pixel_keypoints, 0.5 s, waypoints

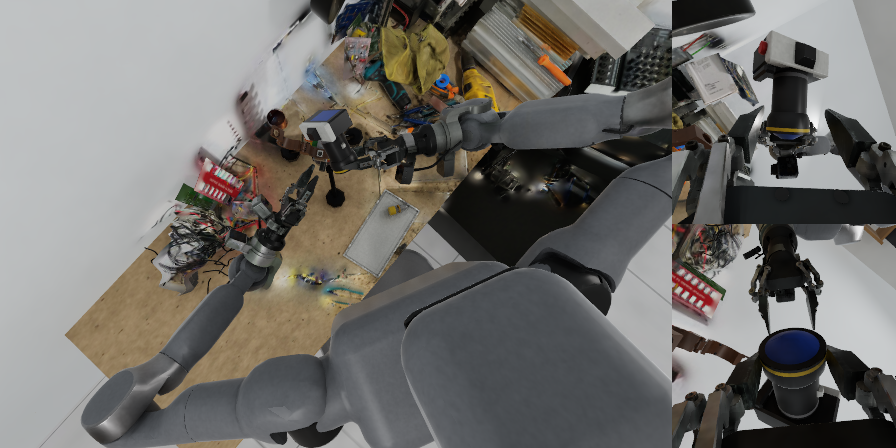R 18 -133 740, -97 25 -5, 17 51 -84, 60. L -49 -106 739, 54 -76 -35, 17 51 -84, 60. Camera 1094, 0 -12 -99

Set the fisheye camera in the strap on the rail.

R560384505508412501512426555 L444547510472495515473476531
